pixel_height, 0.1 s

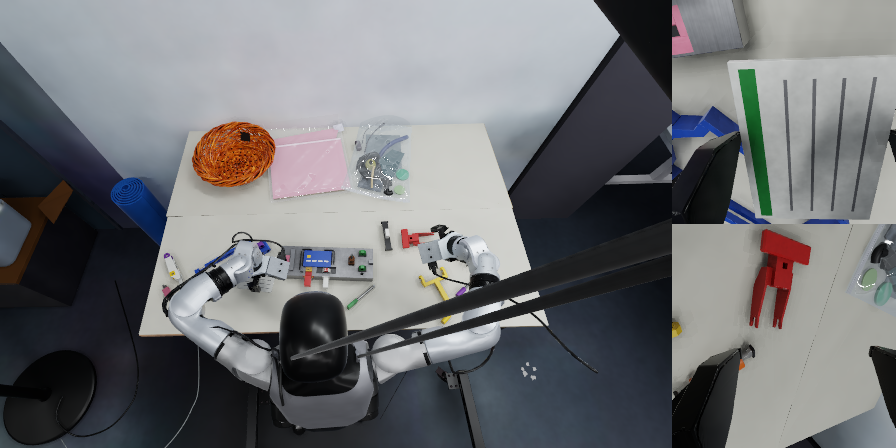R 262 870 433, -20 82 53, -29 -57 77, 62. L -230 949 358, 0 100 -2, -14 -2 -99, 69. Camera 1046, -1 87 49, 100 2 0

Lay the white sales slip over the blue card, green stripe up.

R436241175500500500499 L272271103503498499487
